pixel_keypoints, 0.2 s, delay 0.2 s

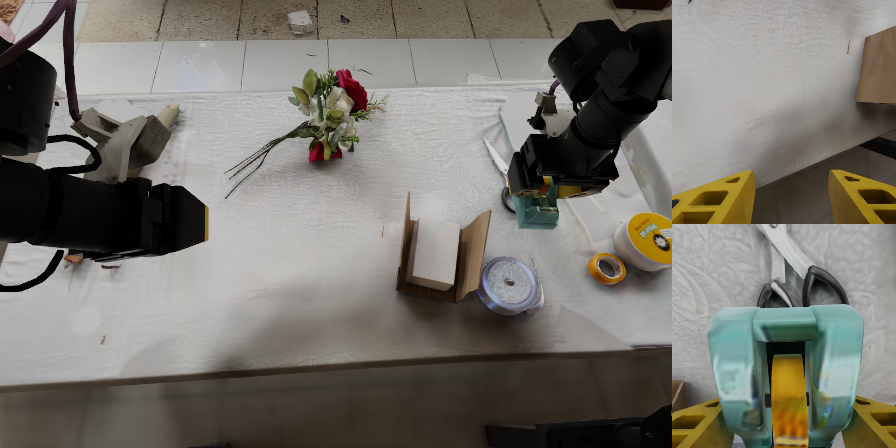R 304 -50 566, -3 46 89, 100 4 1, 52. L -158 8 396, 45 16 88, 89 -15 -43, 38. Camera 556, 3 -44 -90

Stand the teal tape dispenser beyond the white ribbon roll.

R702353510645442501680424519 L225480500371505497329517502
